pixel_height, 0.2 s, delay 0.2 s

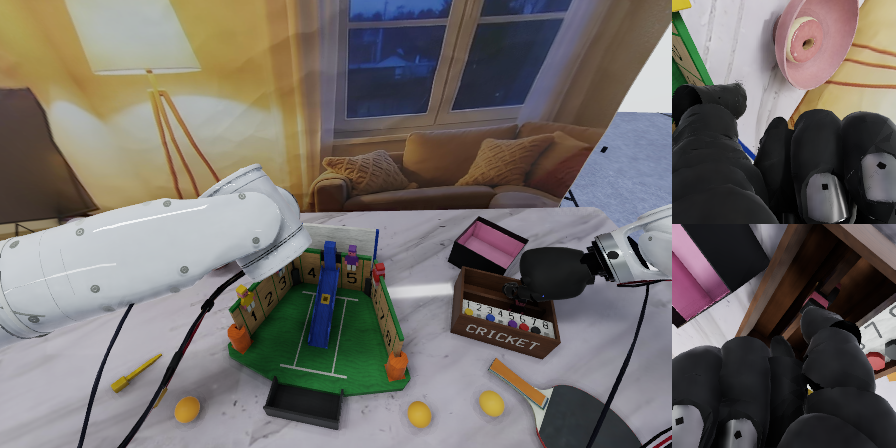R 366 520 346, 12 97 20, 88 -1 -47, 22, tips -54 -114 190, -43 -145 199, -50 -116 104, -25 -109 113, -14 -106 107. L -141 399 382, -39 92 10, 4 -9 99, 30, tips -22 118 209, -9 146 209, -23 116 122, -2 109 119, 11 106 111. Camera 619, -1 69 72, 100 2 0

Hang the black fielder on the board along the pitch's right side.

R526292094499498499503t501499500i500500500 L261237220500500500502t501500500
